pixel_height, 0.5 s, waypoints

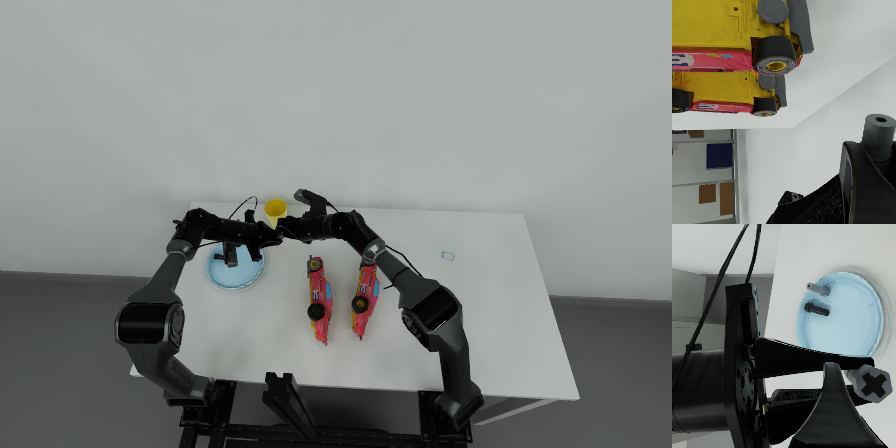R -137 781 521, -71 63 32, 70 70 16, 37. L -167 808 516, 72 65 25, -25 -9 96, 14. Camera 1023, -1 82 57, 100 1 0

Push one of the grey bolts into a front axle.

R285233236500500498470 L276239216500500500486
